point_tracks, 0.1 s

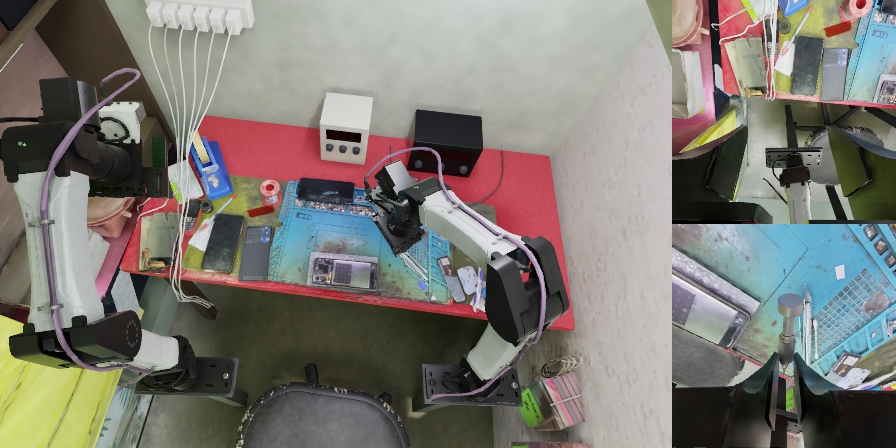R 146 60 932, -11 32 94, 85 -46 25, 15. L -351 -60 719, 2 -2 100, 100 2 -2, 87. Camera 919, 1 -48 -88
0: (412.8, 234.5, 0.818)
1: (391.8, 252.8, 0.927)
2: (403.9, 245.6, 0.936)
10: (103.9, 185.8, 0.599)
11: (173.0, 191.4, 0.718)
12: (115.1, 190.4, 0.720)

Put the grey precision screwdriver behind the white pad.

0: (388.0, 215.1, 0.817)
1: (372.6, 235.2, 0.926)
2: (379.5, 231.2, 0.932)
10: (103.9, 185.9, 0.599)
11: (173.0, 191.4, 0.718)
12: (115.1, 190.4, 0.720)
